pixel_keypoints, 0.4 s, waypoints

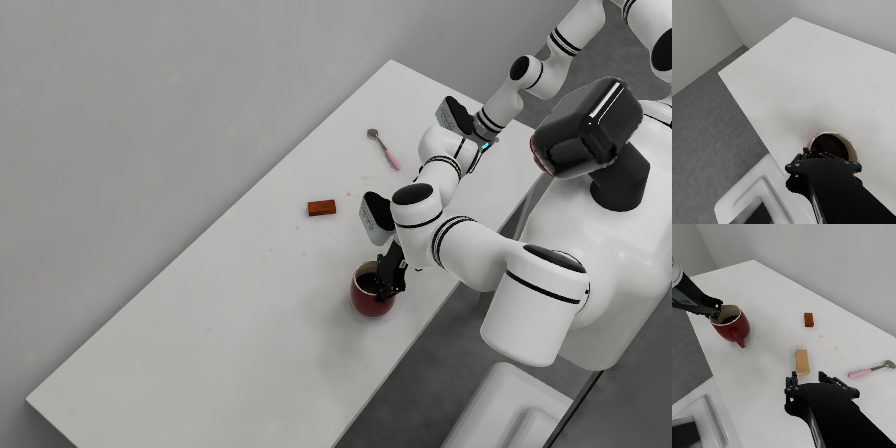R 183 -73 1462, -53 59 60, -21 -78 59, 46. L 81 131 1297, -32 76 56, -27 -64 72, 6. Camera 1199, 0 -60 -80

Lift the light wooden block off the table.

R624392500592468499583429501 L568533501540592507549619495
